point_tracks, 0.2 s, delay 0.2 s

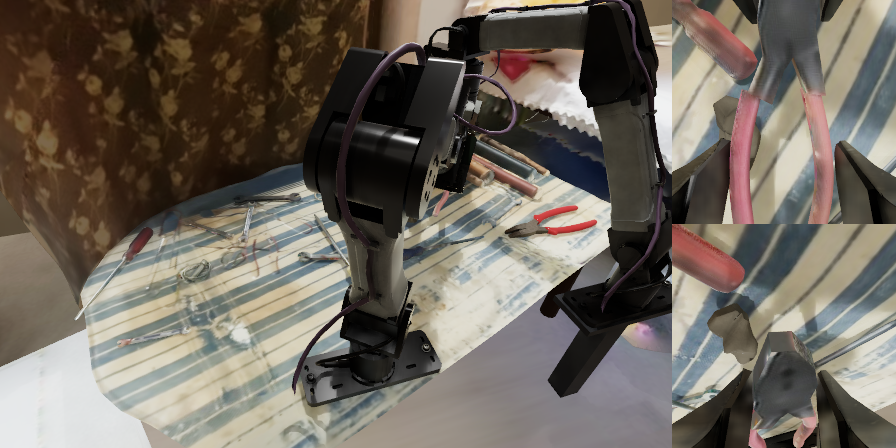R 233 -127 820, -1 82 57, 91 24 -33, 32. L 196 -82 759, 33 -2 94, 91 26 -31, 53. Camera 523, 0 -78 -63
0: (457.8, 106.6, 0.752)
1: (434.7, 161.0, 0.829)
2: (459.6, 165.7, 0.812)
10: (430.8, 176.1, 0.646)
11: (456.0, 186.4, 0.748)
12: (418.5, 177.7, 0.771)

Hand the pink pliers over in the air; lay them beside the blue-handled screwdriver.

0: (457.3, 107.3, 0.754)
1: (441.6, 162.8, 0.826)
2: (451.1, 164.6, 0.820)
10: (431.4, 175.6, 0.645)
11: (462.5, 187.7, 0.744)
12: (413.5, 176.6, 0.774)
